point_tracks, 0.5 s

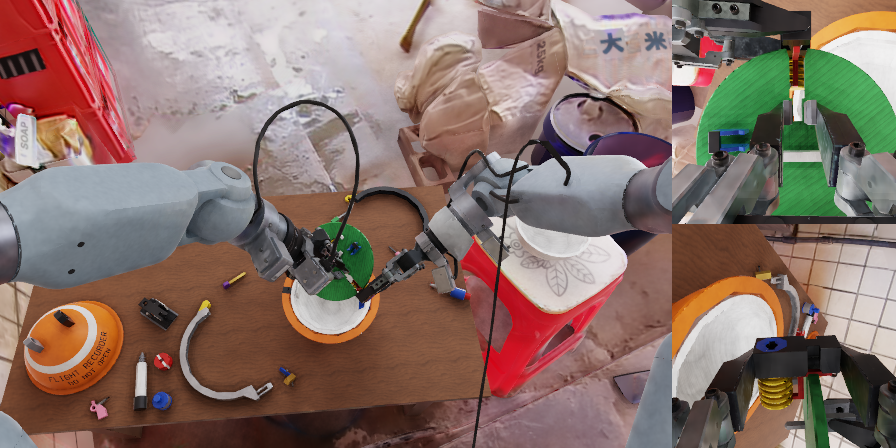R 56 125 805, -76 62 20, -31 -7 -95, 53. L 8 85 791, 55 37 75, -71 68 18, 19. Camera 1381, 0 -50 -87
0: (421.4, 253.4, 0.781)
1: (372.5, 292.7, 0.839)
2: (362.5, 295.8, 0.770)
10: (299.1, 250.0, 0.700)
11: (332.9, 279.6, 0.794)
12: (348.7, 265.1, 0.787)

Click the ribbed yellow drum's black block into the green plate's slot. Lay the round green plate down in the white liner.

0: (414.0, 245.6, 0.785)
1: (363.2, 286.0, 0.824)
2: (358.5, 287.1, 0.794)
10: (299.0, 250.0, 0.700)
11: (336.7, 276.0, 0.792)
12: (344.8, 268.5, 0.789)
